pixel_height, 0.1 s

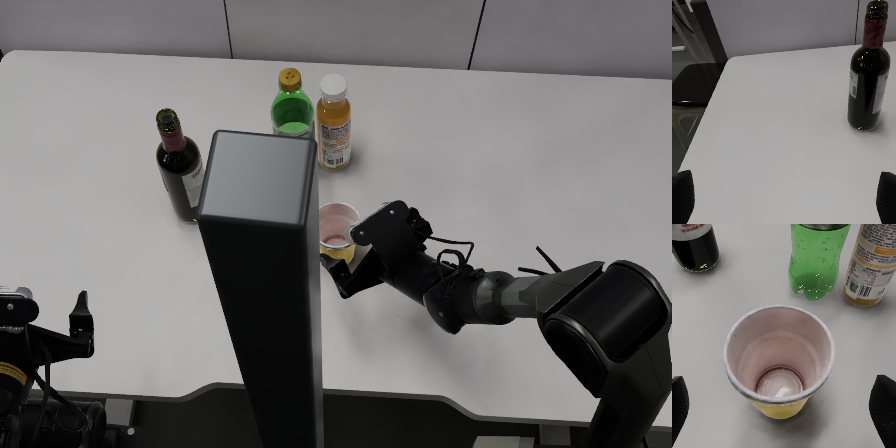R 28 1013 533, -53 55 64, 77 0 64, 98. L -337 857 374, -8 49 87, 99 15 1, 99. Camera 1122, 0 88 48, 100 0 0

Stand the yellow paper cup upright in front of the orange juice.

R366244126498500499501 L033301265
